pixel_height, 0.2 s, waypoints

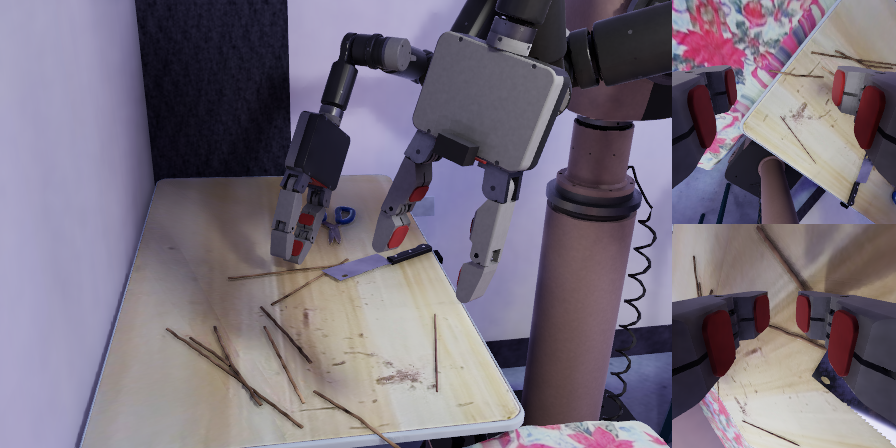R -92 617 1222, -29 82 -49, 43 57 70, 34. L 106 405 778, -28 96 -5, -71 -17 68, 106. Camera 659, 0 41 91, 100 0 0

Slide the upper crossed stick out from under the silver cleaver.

R288262029500500500503 L426267253500500500499
